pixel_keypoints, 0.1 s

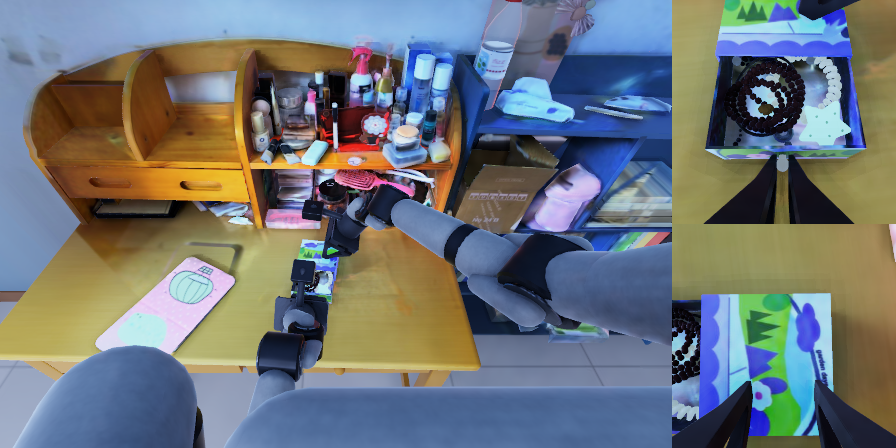R -20 58 788, -51 56 66, 12 -71 69, 39. L -58 169 719, 11 -9 99, 99 9 -10, 7. Base. Camera 655, 0 -70 -71

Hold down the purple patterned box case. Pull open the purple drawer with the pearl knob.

R520494500491552500494524501 L460651493478620495468619494
